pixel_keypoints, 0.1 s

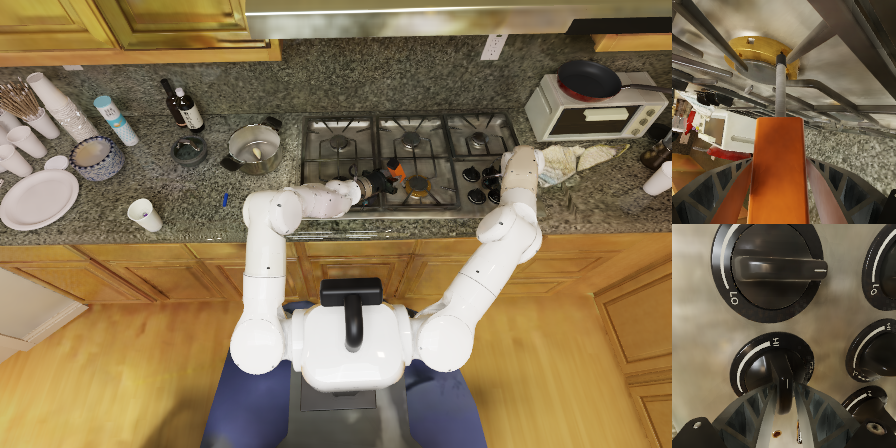R 604 -116 1273, 22 20 96, -3 -98 21, 14. L 212 -177 1234, 73 -35 59, -67 -50 54, 35. Camera 1092, -2 -49 -87

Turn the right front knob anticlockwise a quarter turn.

R672439501664464499662445502 L534433478553416476561422482
